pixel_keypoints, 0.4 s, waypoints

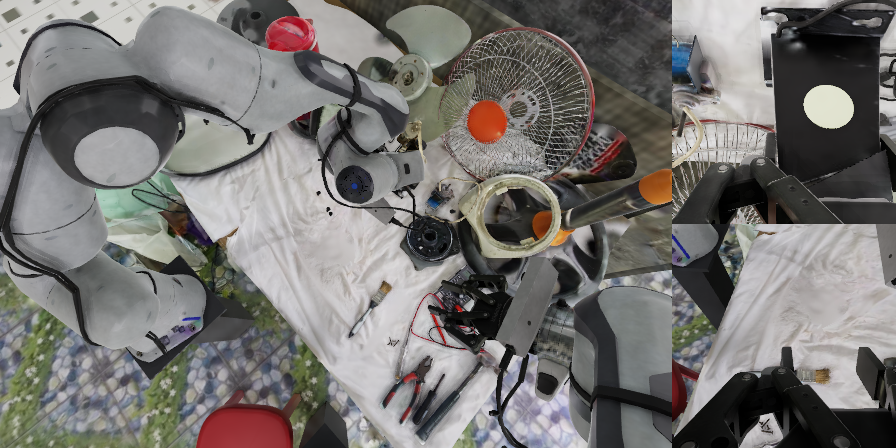R 191 134 598, -67 -12 73, 56 -73 39, 50. L 176 -158 865, 43 -26 87, -76 -62 19, 71. Camera 875, 0 -30 -95

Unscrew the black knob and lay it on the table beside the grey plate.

R652604617580593556593560581 L543414453554401453568421460
